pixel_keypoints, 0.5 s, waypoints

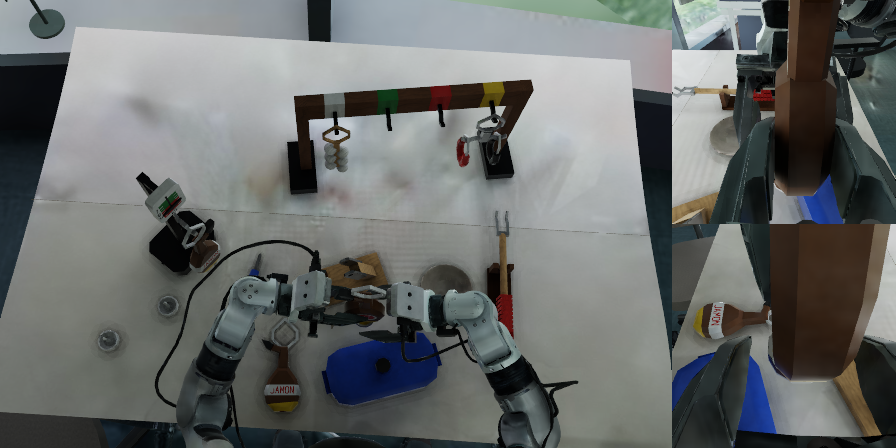R 50 145 988, -90 10 41, 6 -93 36, 58. L 39 131 951, 98 13 15, -7 93 -37, 26. Camera 1132, 1 -37 -93

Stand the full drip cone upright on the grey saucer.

R601630502529657508530617496 L448613500524642503526610498
